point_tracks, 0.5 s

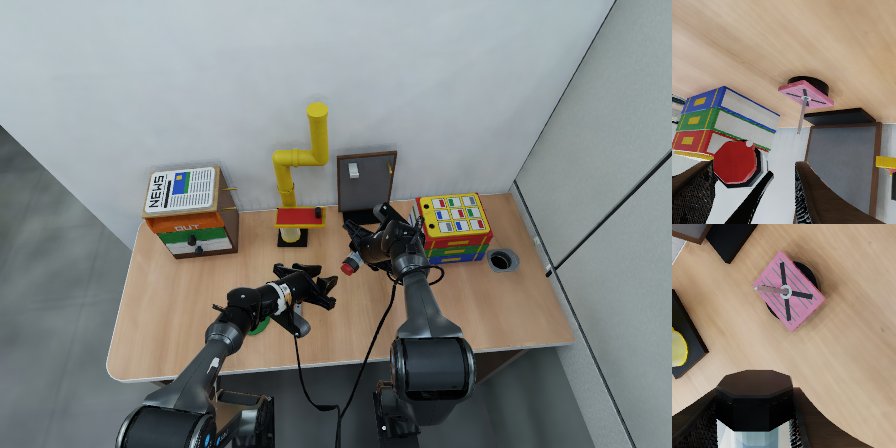R 60 66 894, -27 17 95, 71 70 7, 36. L -25 116 848, 62 -16 77, -76 -38 53, 46. Camera 916, -2 -55 -83
0: (381.1, 246.5, 0.780)
1: (353.2, 243.9, 0.892)
2: (370.1, 260.5, 0.896)
10: (285.4, 292.7, 0.756)
11: (313.8, 269.8, 0.866)
12: (335.8, 283.3, 0.831)

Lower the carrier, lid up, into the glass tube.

0: (382.5, 243.8, 0.770)
1: (363.2, 243.8, 0.886)
2: (369.7, 249.4, 0.888)
10: (295.5, 285.7, 0.753)
11: (326.9, 263.2, 0.857)
12: (348.7, 275.4, 0.816)
